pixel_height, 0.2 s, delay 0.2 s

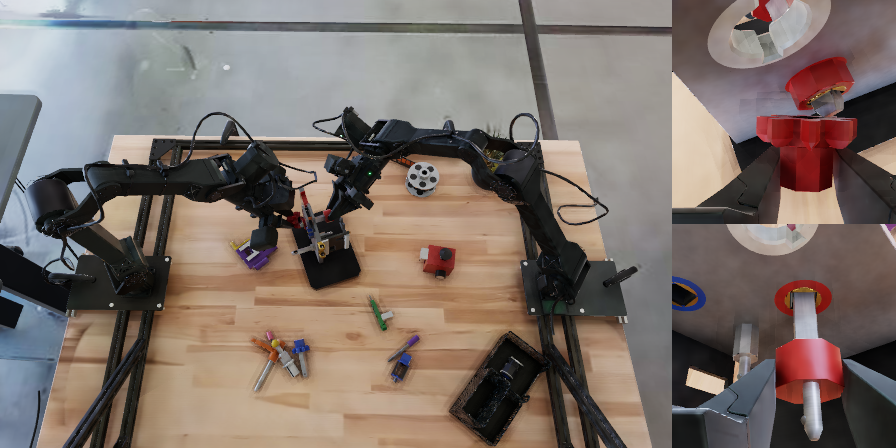R -13 944 446, -62 46 -63, -25 65 72, 26. L -103 948 432, 60 80 -5, -6 -2 -100, 20. Camera 1030, 0 91 41, 100 0 0

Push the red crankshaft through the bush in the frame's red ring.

R327215087493500498474 L291220081500500501480
